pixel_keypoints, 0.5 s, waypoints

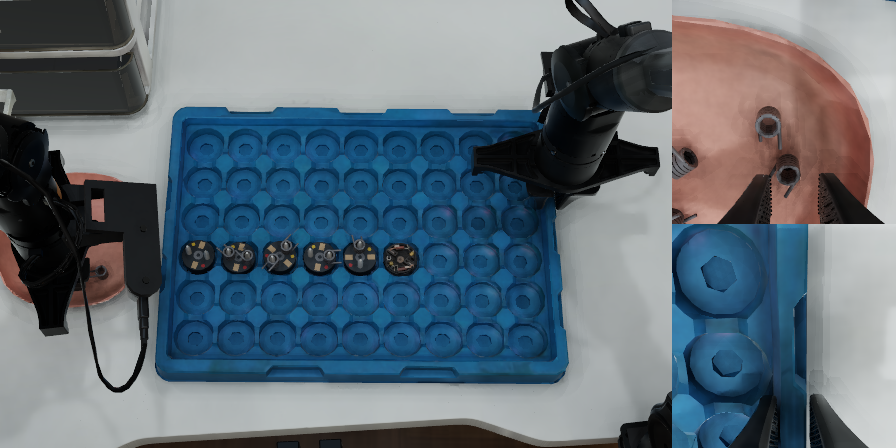R 203 -30 1041, 0 40 92, 100 1 0, 12. L -240 43 996, 0 41 91, 12 91 -41, 19. Camera 970, 0 -40 -91

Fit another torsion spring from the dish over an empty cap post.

R738365500702453500723453500 L212506525244615522242551523
